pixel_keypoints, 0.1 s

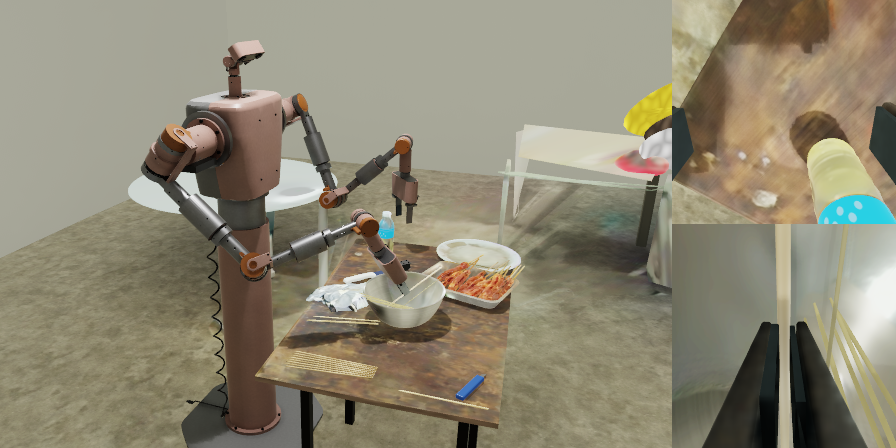R 208 201 1827, 49 75 45, 32 32 -89, 4. L 256 -29 2272, 2 93 38, 36 34 -87, 78. Camera 890, 0 -94 -34

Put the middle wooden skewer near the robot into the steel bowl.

R550557501566598499569602503 L568443500573495500562482500
